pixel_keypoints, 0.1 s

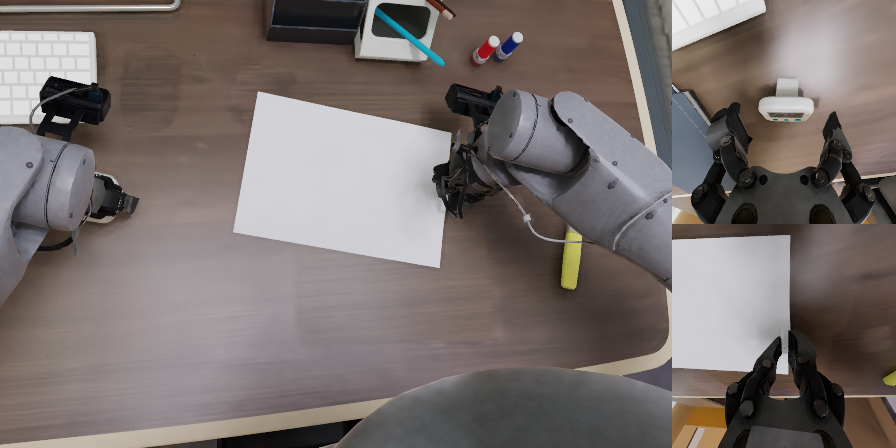R 161 -47 924, -27 20 94, 95 19 23, 8. L -310 -36 790, -17 1 98, 96 20 17, 103. Camera 850, 21 -22 -95

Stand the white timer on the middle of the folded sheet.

R649417500603450501616454499 L231448506303472504207442506
